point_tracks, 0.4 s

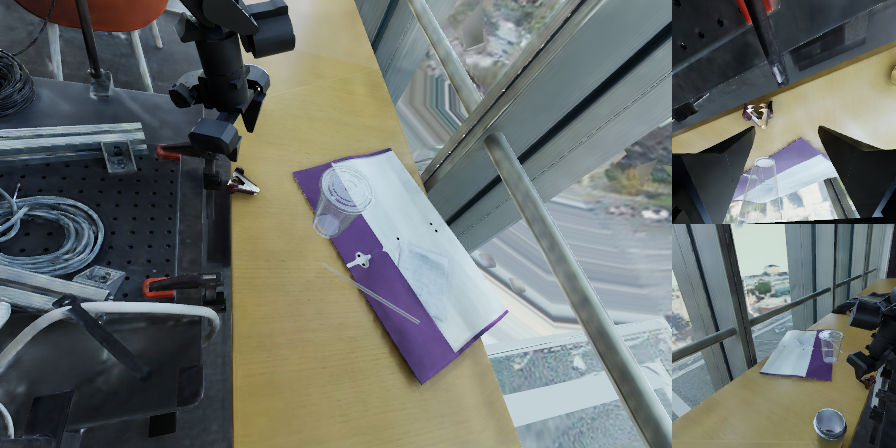R -169 -148 582, -6 55 83, 22 -81 55, 74. Camera 518, 33 -52 -79
0: (227.2, 79.7, 0.482)
1: (231.3, 159.7, 0.556)
2: (251.4, 124.5, 0.608)

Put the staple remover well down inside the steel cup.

0: (215.3, 93.6, 0.471)
1: (222.6, 175.4, 0.540)
2: (240.3, 138.8, 0.595)
